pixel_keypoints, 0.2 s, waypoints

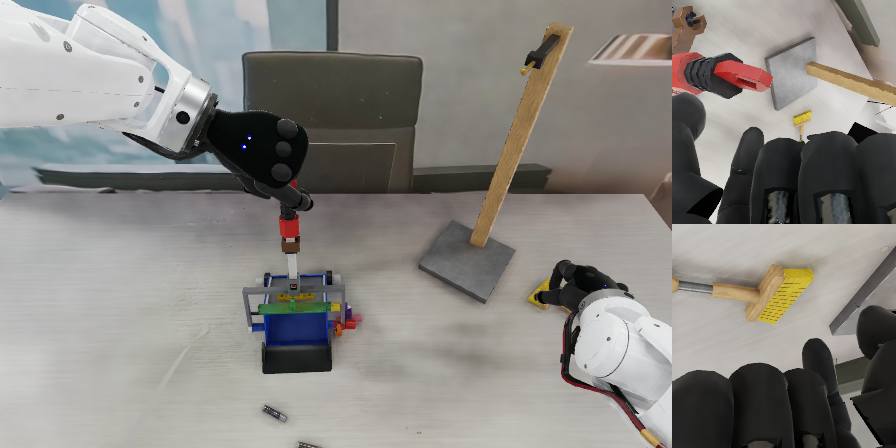R 375 119 725, -46 18 87, -79 37 -50, 24, tips -18 -131 192, -8 -161 192, -19 -117 104, -8 -115 99, 5 -116 88. L -70 -45 557, 3 44 90, 100 1 -4, 31, tips -21 136 200, -15 169 193, -13 122 113, 1 121 103, 13 122 90. Camera 695, 0 -69 -73

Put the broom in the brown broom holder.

R790588523729590522715610521t501500500i501501499r500500500 L433368499469451499428450500t500500500i500500500
